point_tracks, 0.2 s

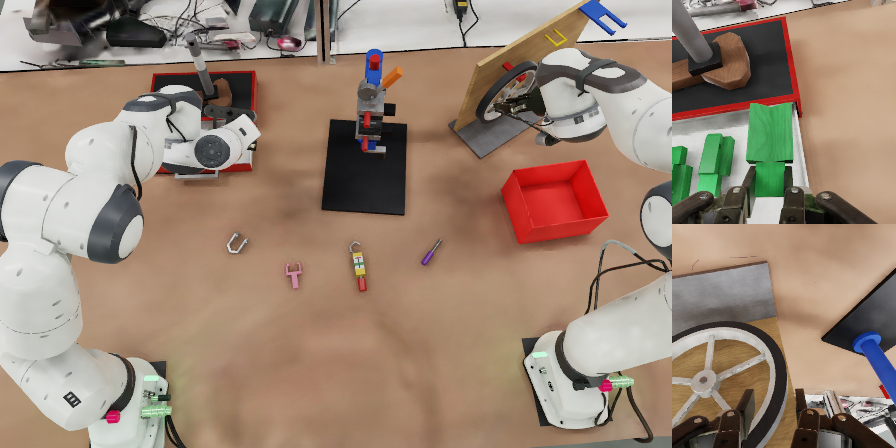R 425 -301 1279, -45 -12 89, -84 40 -37, 39. L -276 -228 1381, -4 -22 97, 99 12 7, 25. Camera 1267, -1 -41 -91
0: (542.6, 100.4, 1.172)
1: (512.3, 101.5, 1.289)
2: (495.8, 108.9, 1.268)
10: (228.0, 143.7, 1.265)
11: (243.4, 141.8, 1.383)
12: (227.0, 139.6, 1.380)

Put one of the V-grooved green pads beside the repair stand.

0: (542.6, 100.4, 1.172)
1: (512.2, 101.5, 1.289)
2: (495.9, 108.8, 1.268)
10: (232.0, 147.4, 1.256)
11: (243.7, 144.1, 1.373)
12: (236.5, 142.0, 1.372)
